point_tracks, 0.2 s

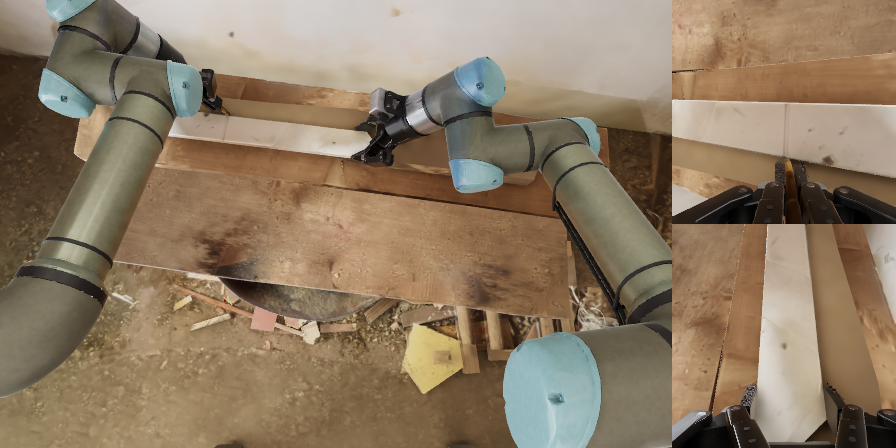R 49 -163 1000, -57 16 81, 11 -96 27, 57. L -240 -238 977, 46 29 84, -88 3 48, 10. Camera 973, 0 -26 -97
0: (400.7, 123.8, 0.903)
1: (358.4, 160.6, 0.989)
2: (362.2, 125.6, 1.010)
10: (167.6, 69.0, 0.877)
11: (207.6, 103.7, 0.984)
12: (219.2, 101.6, 0.970)

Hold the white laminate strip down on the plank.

0: (400.7, 123.7, 0.903)
1: (359.5, 151.3, 0.995)
2: (361.3, 134.6, 1.004)
10: (159.5, 68.8, 0.878)
11: (202.1, 103.3, 0.983)
12: (209.8, 101.8, 0.974)
